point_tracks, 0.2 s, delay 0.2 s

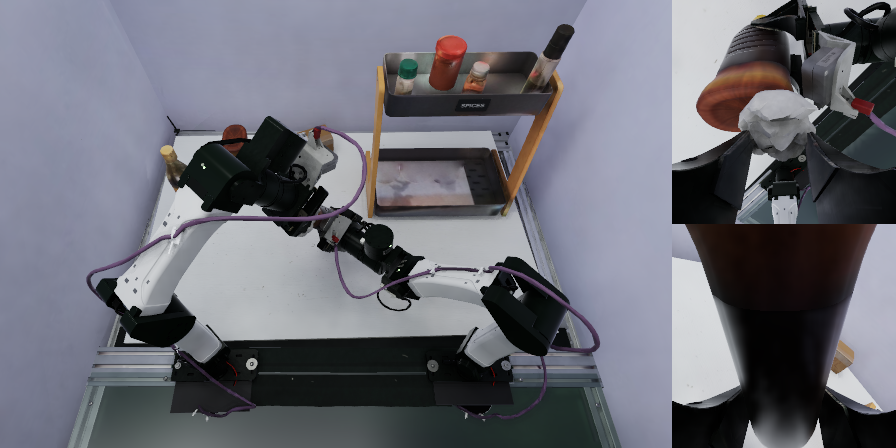R -26 -12 893, -76 -53 39, 54 -84 -8, 54. L -72 -14 722, 42 9 90, 68 63 -38, 49. Camera 949, 0 -51 -86
0: (364.5, 246.6, 0.847)
1: (317.1, 232.0, 0.896)
2: (333.6, 206.3, 0.890)
10: (262.1, 209.0, 0.614)
11: (310.7, 227.8, 0.709)
12: (288.0, 206.0, 0.735)

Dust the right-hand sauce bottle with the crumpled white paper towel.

0: (363.6, 245.4, 0.844)
1: (320.6, 222.6, 0.889)
2: (328.6, 210.9, 0.886)
10: (255.1, 206.0, 0.588)
11: (301.5, 214.8, 0.690)
12: (292.8, 206.3, 0.700)
